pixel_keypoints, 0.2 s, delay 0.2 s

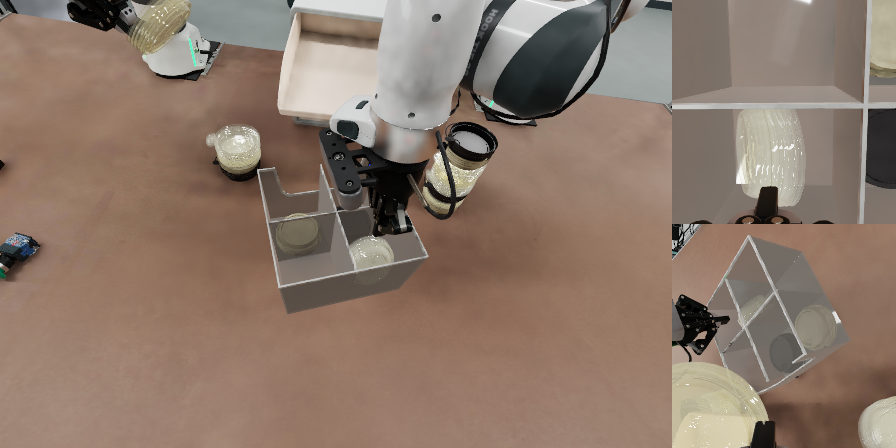R -272 -262 444, 65 62 45, -69 22 69, 2. L 73 10 532, -5 62 78, -26 -76 59, 0. Camera 567, 9 -58 -81

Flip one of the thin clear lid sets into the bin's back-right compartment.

R215113500307212504303224497 L551459550534517547537528556
